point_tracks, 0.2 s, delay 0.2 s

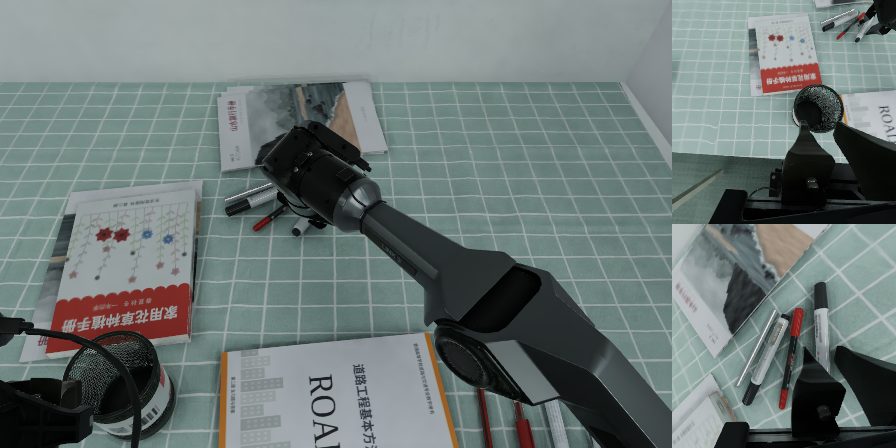R -35 -28 722, 2 15 99, 81 58 -11, 31. L -248 146 410, 1 9 100, 100 0 -1, 36. Camera 568, 0 -63 -78
0: (306.0, 187.2, 0.604)
1: (299.2, 195.8, 0.725)
2: (326.5, 215.4, 0.720)
10: (-76.1, 448.3, 0.290)
11: (78.4, 395.1, 0.409)
12: (13.2, 394.8, 0.410)

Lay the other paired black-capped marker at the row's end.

0: (308.2, 188.1, 0.608)
1: (309.7, 202.1, 0.728)
2: (320.2, 209.7, 0.726)
10: (-76.3, 448.3, 0.290)
11: (78.5, 395.1, 0.409)
12: (13.2, 394.8, 0.410)
